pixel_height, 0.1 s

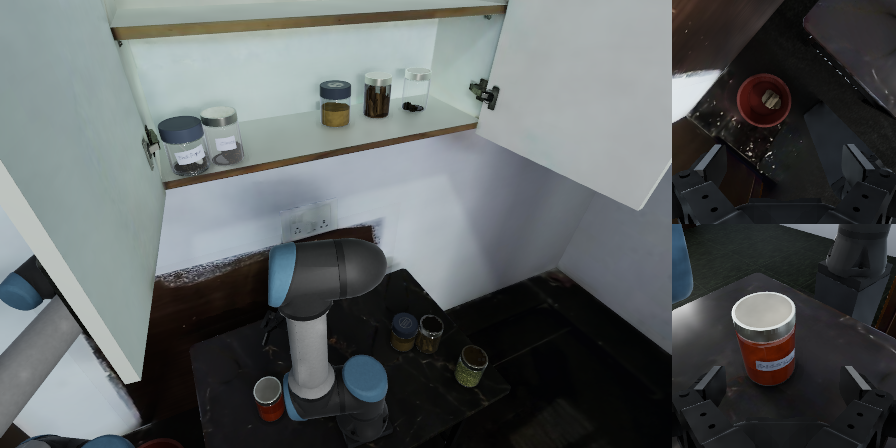R -178 960 629, -28 51 -81, -94 2 34, 85. L -607 779 602, 0 100 -1, 92 0 -38, 85. Camera 1099, 0 61 79, 100 0 0

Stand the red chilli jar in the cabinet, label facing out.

R276363122494484504501 L111317320
